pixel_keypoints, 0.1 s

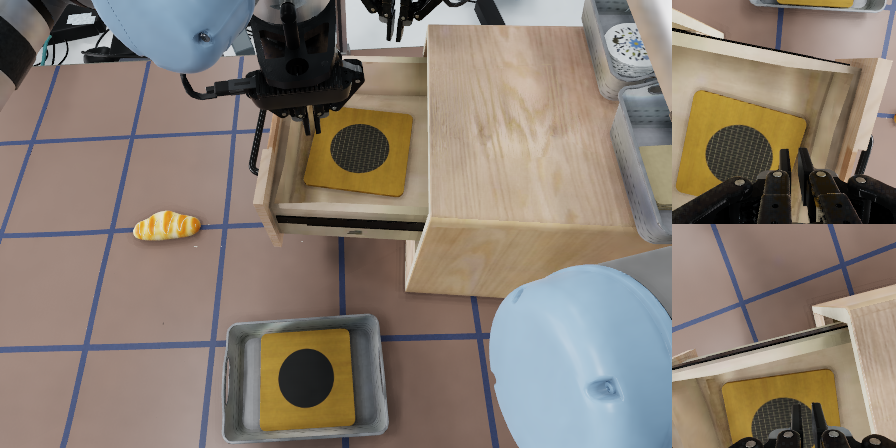R 83 -272 603, 5 42 90, 96 24 -17, 10. L -30 -126 536, 5 42 91, -99 11 1, 10. Camera 807, -5 -42 -91

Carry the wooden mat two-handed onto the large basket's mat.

R553116523535217518559222520 L474248506470359507497359504
